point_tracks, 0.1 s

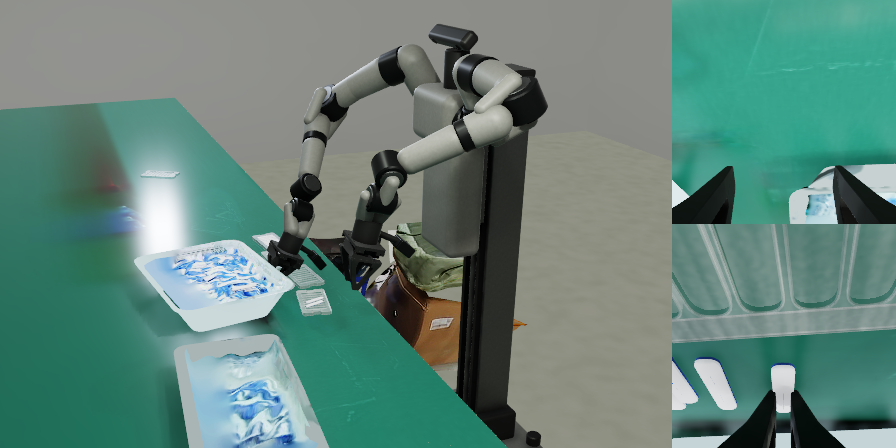R -159 145 2009, -42 90 15, 36 31 -88, 7. L 36 117 1659, -25 93 26, 26 32 -91, 47. Camera 839, 0 -94 -34
0: (292.3, 239.1, 1.991)
1: (271.2, 279.7, 2.021)
2: (274.3, 283.7, 1.997)
10: (367.9, 226.2, 1.628)
11: (357.7, 286.4, 1.628)
12: (348.7, 274.0, 1.689)

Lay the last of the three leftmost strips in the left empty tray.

0: (292.9, 238.9, 1.991)
1: (272.4, 280.1, 2.019)
2: (274.7, 283.1, 2.001)
10: (368.5, 226.3, 1.626)
11: (358.5, 286.7, 1.625)
12: (349.2, 274.3, 1.687)
